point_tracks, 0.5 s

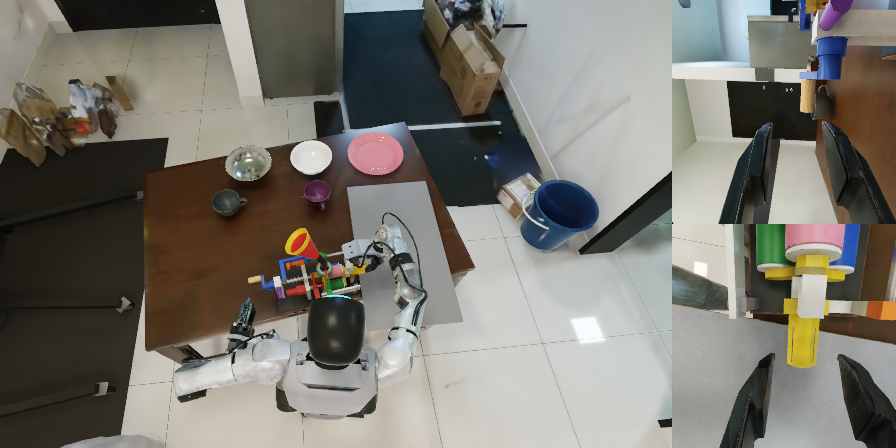R 90 123 1231, -35 55 76, -24 -83 50, 49. L -248 231 1137, 18 -86 49, 0 49 87, 37. Camera 1235, 0 -51 -86
0: (381.4, 243.4, 1.141)
1: (367.6, 272.8, 1.214)
2: (361.7, 253.5, 1.249)
10: (238.2, 345.2, 1.079)
11: (252.4, 306.7, 1.162)
12: (248.7, 300.4, 1.112)

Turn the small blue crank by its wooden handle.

0: (381.5, 243.5, 1.141)
1: (367.7, 272.9, 1.214)
2: (361.7, 253.5, 1.249)
10: (233.9, 334.4, 1.090)
11: (248.1, 297.6, 1.176)
12: (244.4, 290.4, 1.126)
